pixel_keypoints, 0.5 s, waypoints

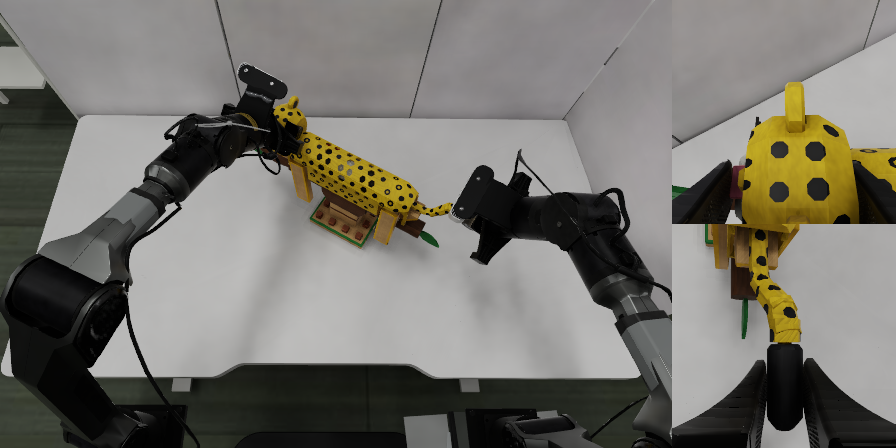R 222 -10 706, -25 -1 97, 50 -86 12, 19. L -97 -176 776, 32 -30 90, 87 48 -15, 61. Camera 856, 2 -43 -90

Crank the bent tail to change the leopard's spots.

R681509494627522494637495494 L411363500455358504435343496
